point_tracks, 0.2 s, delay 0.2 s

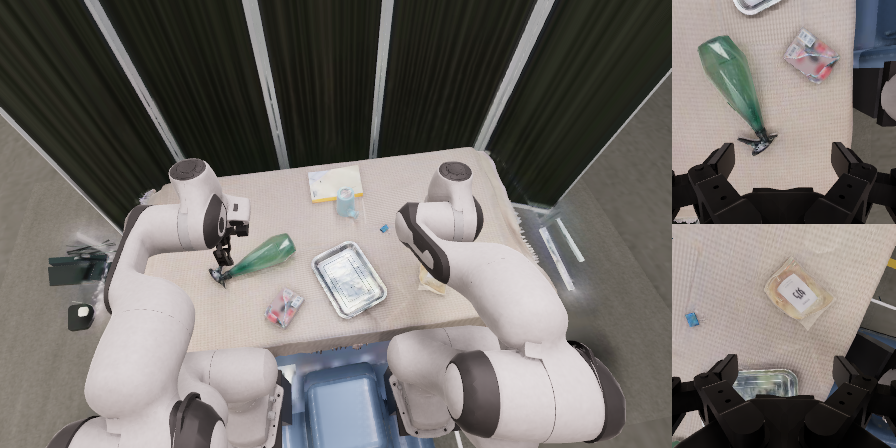R 267 55 1067, 3 52 85, 43 76 -48, 85. L -284 64 990, 1 52 85, 7 85 -52, 85. Camera 1194, -3 -52 -85
0: (436.0, 221.2, 0.964)
1: (418.1, 229.0, 1.092)
2: (438.0, 257.4, 1.041)
10: (218.2, 224.5, 0.888)
11: (229.3, 265.4, 0.963)
12: (232.3, 231.0, 1.018)

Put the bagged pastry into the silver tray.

0: (443.0, 232.9, 1.019)
1: (420.6, 242.5, 1.141)
2: (449.1, 263.2, 1.101)
